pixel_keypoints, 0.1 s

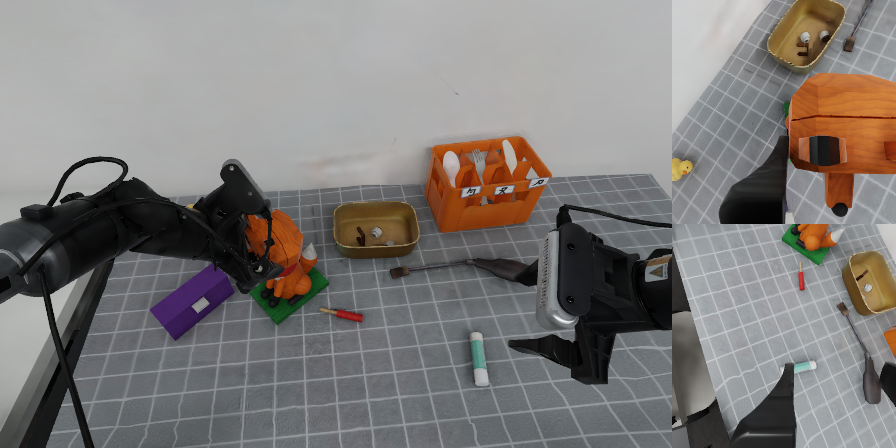R 209 98 419, -42 33 85, 29 -84 47, 69. L -111 35 548, 41 20 89, 57 71 -42, 82. Camera 616, -3 -66 -75

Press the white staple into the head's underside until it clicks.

R810597518687692500695580517 L357503524432549528410510502
